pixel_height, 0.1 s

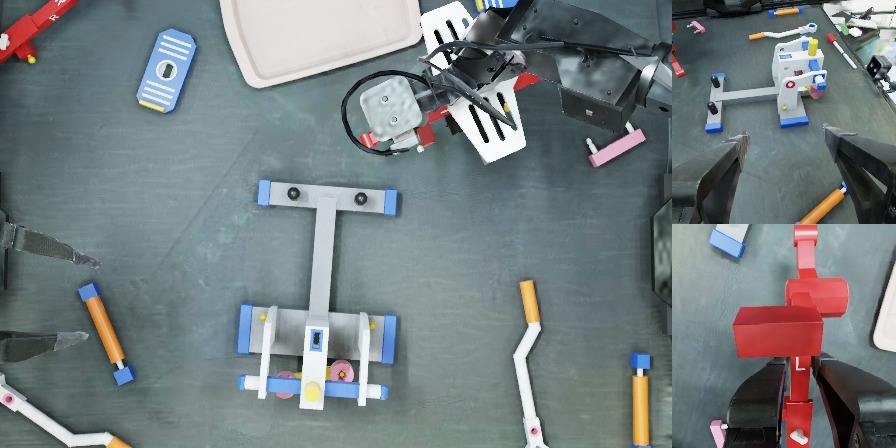R 130 782 149, -14 99 -8, -40 2 92, 14. L -222 684 -45, 91 39 -16, -17 -1 -99, 58. Camera 871, 2 100 3, 100 -2 0

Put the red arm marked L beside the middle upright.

R410113087502511503487 L081299187500500500501
